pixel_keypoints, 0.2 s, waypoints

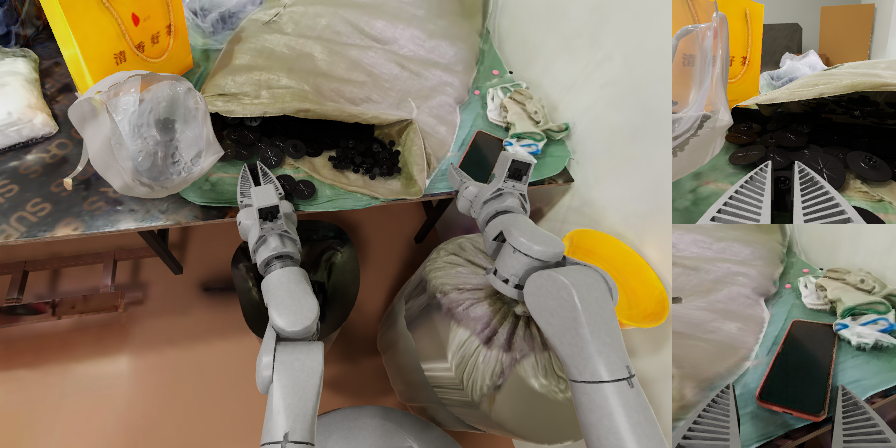R 297 -107 739, 16 -46 88, 97 25 -4, 90. L -166 -108 690, -33 -72 61, 94 -22 24, 17. Camera 601, 10 -48 -87

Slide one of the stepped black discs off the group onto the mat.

R651456505612414504665433503 L429488512418423502407427507
